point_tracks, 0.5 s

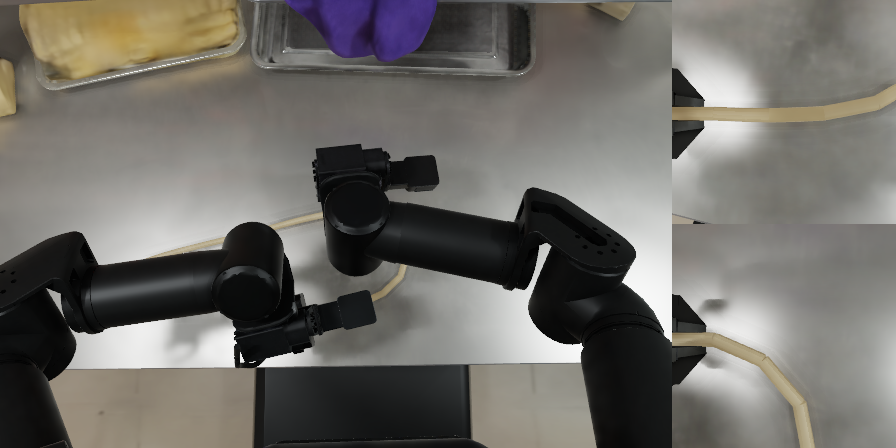R 16 -25 915, -2 24 97, 13 96 -23, 10. L -60 156 888, 7 10 99, 23 97 -11, 10. Camera 917, -4 -18 -98
0: (348.9, 188.3, 0.798)
1: (344.4, 201.0, 0.918)
2: (346.8, 218.0, 0.911)
10: (287.6, 325.2, 0.769)
11: (301.4, 327.9, 0.886)
12: (297.3, 309.9, 0.890)

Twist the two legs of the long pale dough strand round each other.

0: (385.6, 170.5, 0.780)
1: (342.0, 191.1, 0.881)
2: (347.3, 206.8, 0.876)
10: (241.4, 319.1, 0.755)
11: (260.7, 323.3, 0.872)
12: (259.0, 306.1, 0.875)
